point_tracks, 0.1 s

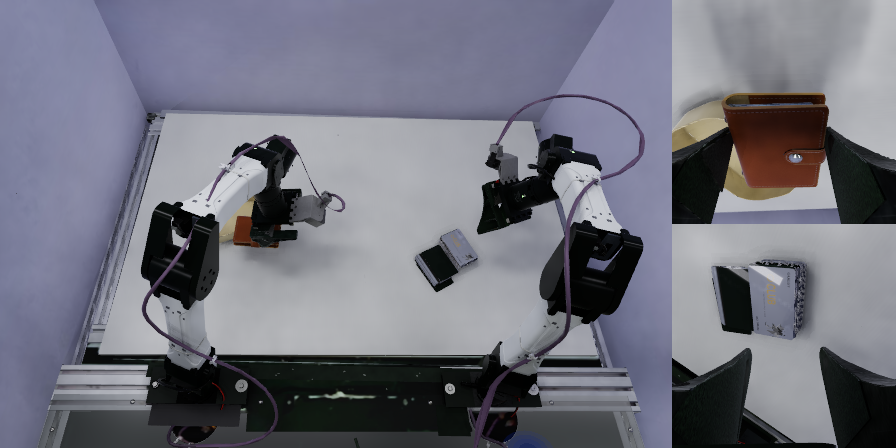R 349 1 988, -51 24 83, 81 -20 55, 54. L -156 12 1006, 13 52 84, -6 85 -52, 73. Camera 957, 4 -51 -86
0: (535.0, 210.3, 0.889)
1: (478.5, 227.8, 0.968)
2: (498.2, 221.3, 1.009)
10: (254.2, 199.9, 0.905)
11: (266.4, 246.8, 0.982)
12: (271.9, 212.6, 1.031)

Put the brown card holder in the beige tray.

0: (535.0, 210.2, 0.889)
1: (478.4, 227.8, 0.968)
2: (498.3, 221.2, 1.009)
10: (236.4, 175.9, 0.923)
11: (251.8, 214.6, 1.015)
12: (248.8, 196.9, 1.040)
